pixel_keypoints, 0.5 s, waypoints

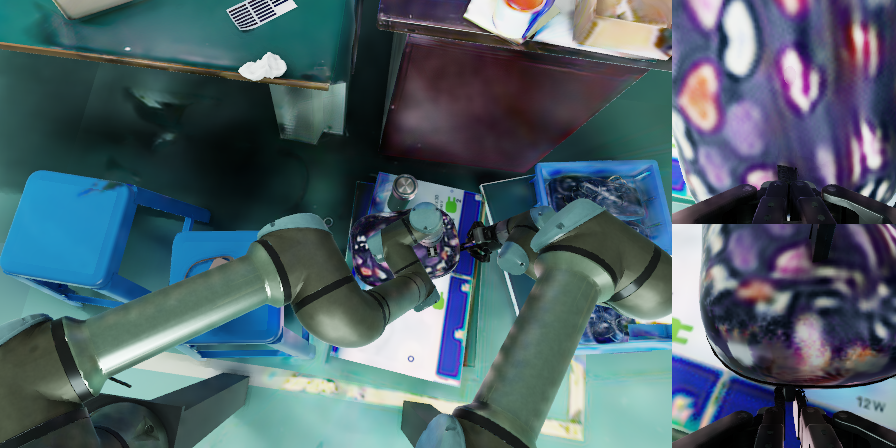R 410 73 1368, -41 26 87, -10 -96 25, 10. L 292 50 1319, 25 21 95, -9 -97 24, 1. Camera 1530, 1 -24 -97

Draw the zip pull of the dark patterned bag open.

R656526498630543499628535497 L592513501594522500595527501
